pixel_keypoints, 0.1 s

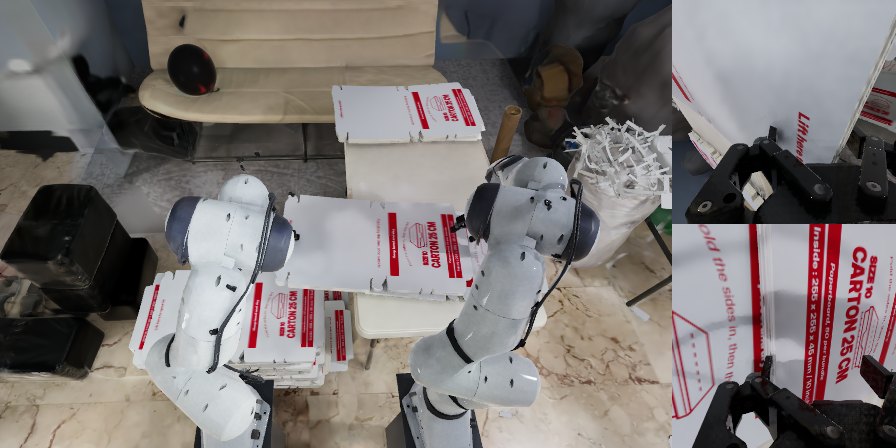R 420 39 1290, -56 45 70, -83 -35 -44, 88. L -156 58 1323, 60 9 79, -77 33 55, 70. Camera 1152, 1 -57 -82

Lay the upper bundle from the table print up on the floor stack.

R653493500634525500612509500 L430524507451530497461523514
